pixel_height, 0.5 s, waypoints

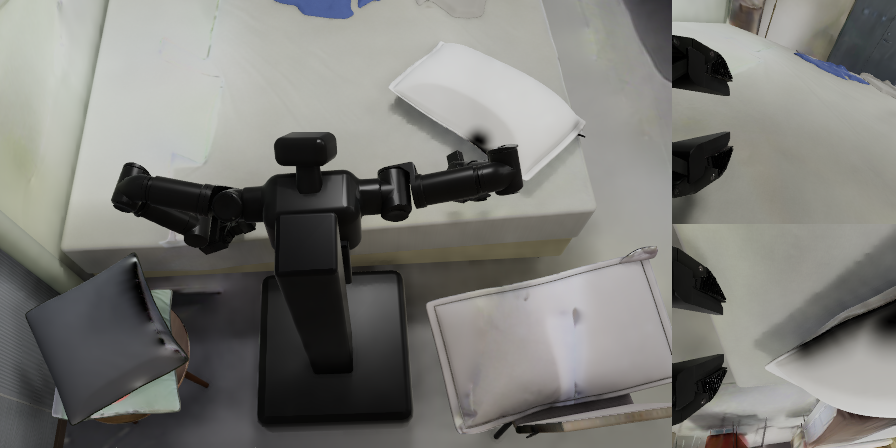R 438 1855 1056, 70 66 26, 69 -73 0, 48. L -477 1850 1045, 11 47 88, 37 80 -47, 45. Camera 1953, -6 89 45, 100 6 0

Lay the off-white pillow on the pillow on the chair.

R472171095516446471502 L236202103500500500501
